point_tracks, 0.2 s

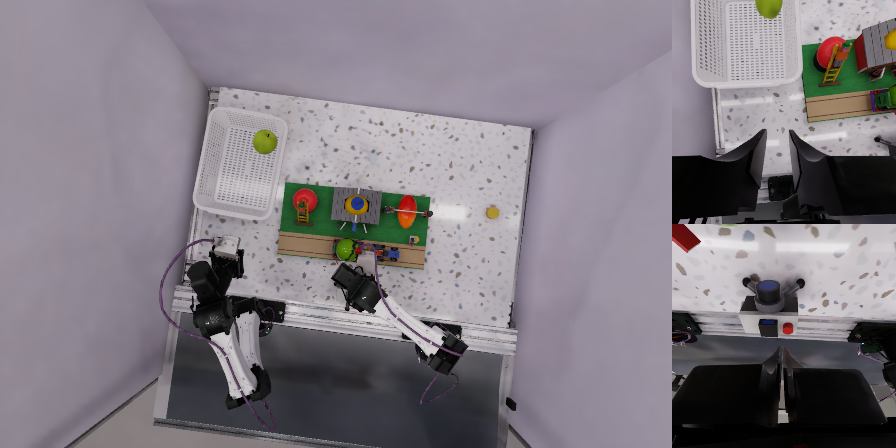R 67 227 1282, -5 7 100, 99 10 4, 0. L -288 77 1190, 16 -71 68, 98 21 0, 30. Camera 1429, -1 -4 -100
0: (361.6, 301.2, 1.162)
1: (354.2, 296.5, 1.281)
2: (360.5, 297.1, 1.282)
10: (221.9, 284.3, 1.108)
11: (244.7, 252.3, 1.189)
12: (227.7, 248.7, 1.190)

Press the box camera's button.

0: (361.8, 301.1, 1.173)
1: (356.1, 296.0, 1.293)
2: (362.5, 296.7, 1.293)
10: (222.1, 284.1, 1.109)
11: (246.4, 252.8, 1.190)
12: (229.6, 248.5, 1.190)
